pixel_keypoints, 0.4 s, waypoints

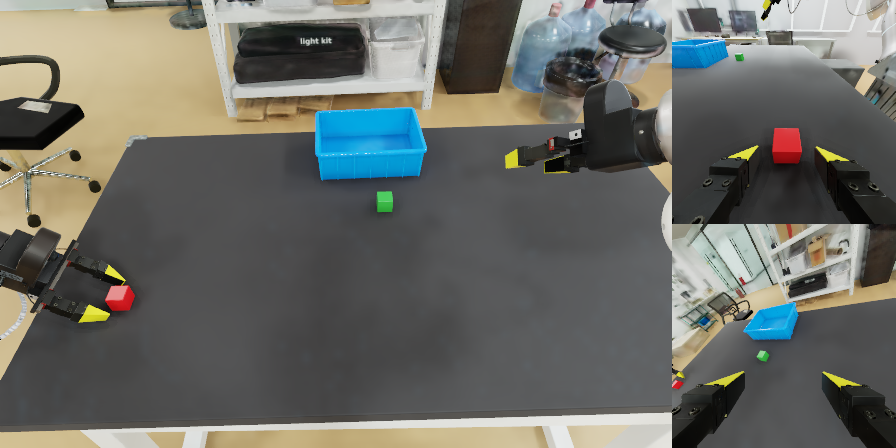R 308 -92 671, -48 7 87, 88 2 48, 84. L -378 119 715, 78 44 44, -2 72 -70, 61. Camera 602, -3 -70 -71

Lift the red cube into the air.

R779386500676407502718416498 L195564501264637503282580498
